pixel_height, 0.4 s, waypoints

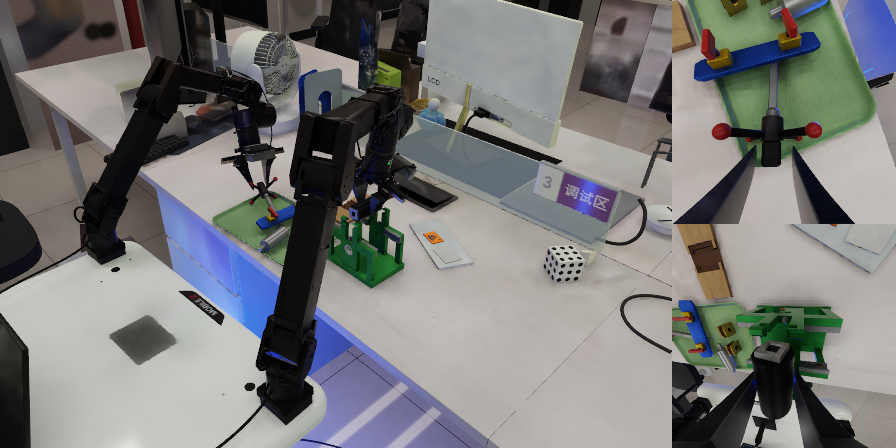R 64 599 970, -14 98 13, 65 19 -73, 36. L -202 703 1245, 20 87 -45, -90 -1 -43, 36. Camera 754, 0 55 83, 100 0 0

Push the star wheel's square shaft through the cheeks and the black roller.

R366210143500500500464 L260185049501499499495
